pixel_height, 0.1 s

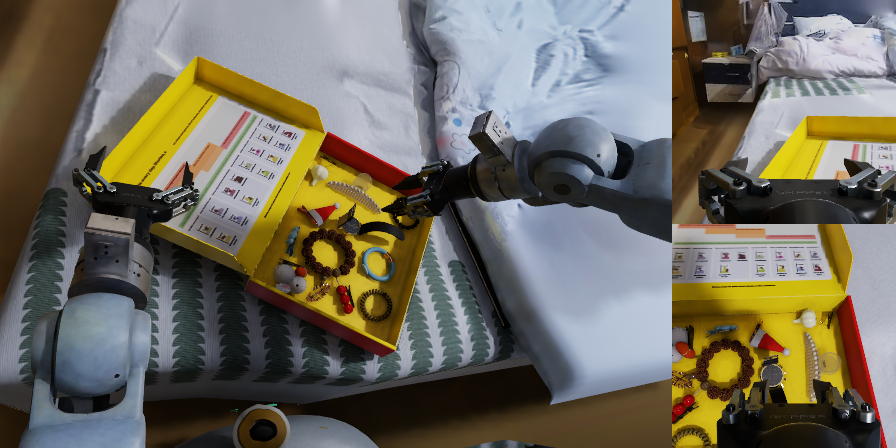R 319 584 385, -34 91 24, 43 -8 90, 49. L -68 572 370, -1 31 95, 100 1 1, 103. Camera 718, 31 84 45, 94 -35 0

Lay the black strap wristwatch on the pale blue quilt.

R389202122495494493499
